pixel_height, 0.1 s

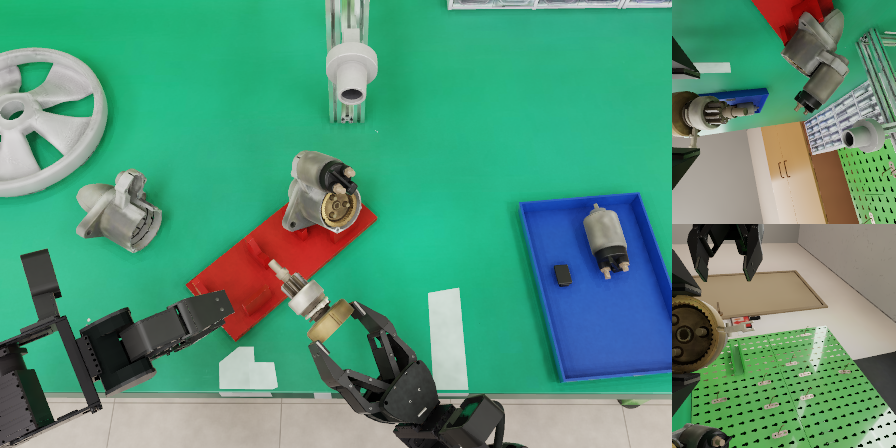R -15 720 233, -67 -39 63, 63 15 76, 61. L -147 674 239, 83 24 50, 34 -94 -11, 55. Camera 885, -2 89 46, 100 2 0

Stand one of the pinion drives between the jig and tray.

R336328165500500500459 L229308207500500498501
